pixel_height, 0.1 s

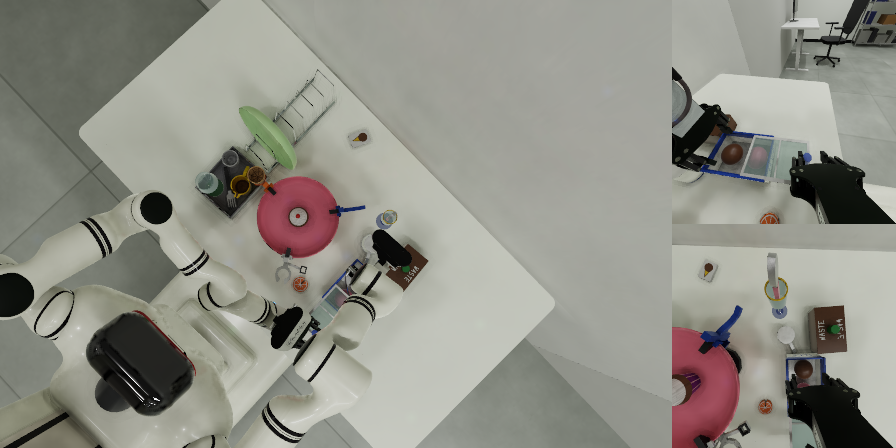R 80 1259 -47, 0 100 -1, 74 -1 -67, 54. L -43 1277 -179, 52 77 -37, -57 -1 -82, 36. Camera 1354, 1 100 7, 100 -1 0

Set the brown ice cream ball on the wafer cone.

R362281088500500500501 L311336078500500500499
